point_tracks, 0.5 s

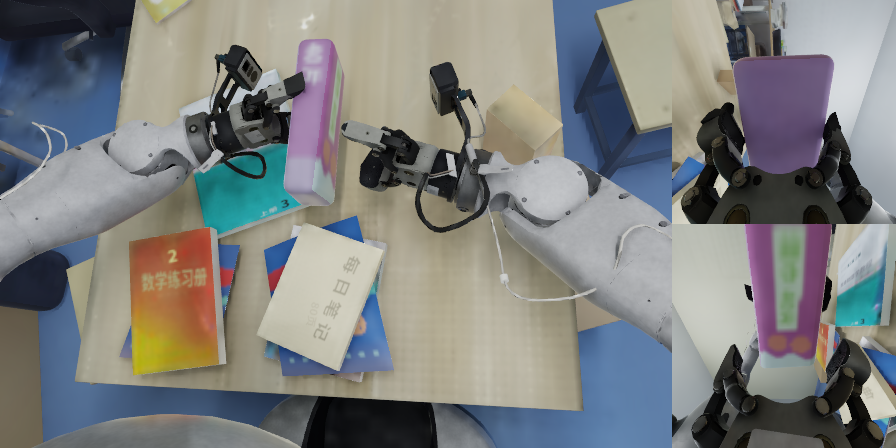R 19 -99 697, -91 -31 28, 21 24 95, 120. L -25 -164 725, 95 -29 -14, -21 -25 -95, 108. Camera 869, -22 -25 -94
0: (440.6, 172.7, 0.663)
1: (339.4, 124.1, 0.630)
2: (359.9, 165.4, 0.763)
10: (234.4, 130.1, 0.741)
11: (304.1, 77.8, 0.664)
12: (327.9, 122.2, 0.785)

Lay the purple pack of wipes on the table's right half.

0: (385.9, 173.9, 0.680)
1: (284.9, 128.3, 0.650)
2: (313.5, 167.0, 0.778)
10: (234.2, 129.6, 0.741)
11: (308.0, 85.0, 0.682)
12: (324.5, 115.6, 0.766)
